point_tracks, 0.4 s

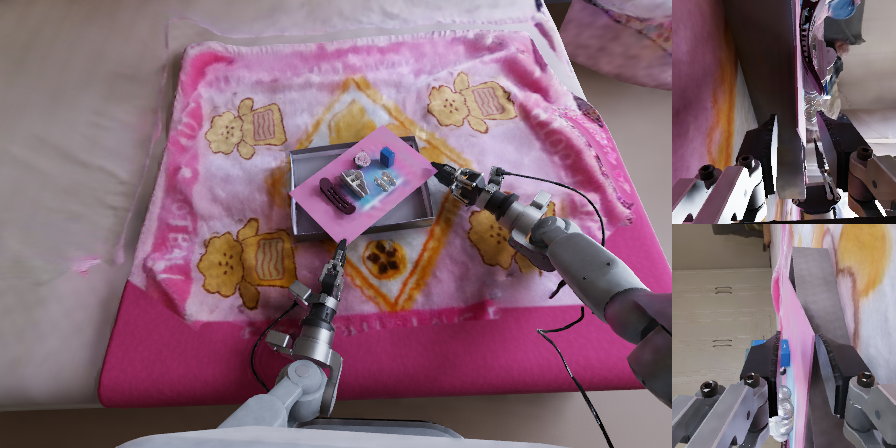R 229 -128 896, -73 -52 43, 14 51 85, 25. L 17 49 825, 29 -81 51, -3 -54 -84, 26. Camera 803, -6 -44 -89
0: (480.9, 194.1, 0.843)
1: (435.3, 162.5, 0.876)
2: (433.9, 174.8, 0.915)
10: (327.0, 298.1, 0.763)
11: (343.7, 241.7, 0.806)
12: (343.9, 252.2, 0.844)

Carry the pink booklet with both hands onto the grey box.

0: (499.5, 205.1, 0.827)
1: (452.4, 171.8, 0.859)
2: (450.1, 185.3, 0.902)
10: (320.6, 319.3, 0.744)
11: (338.1, 260.5, 0.786)
12: (338.6, 270.5, 0.825)
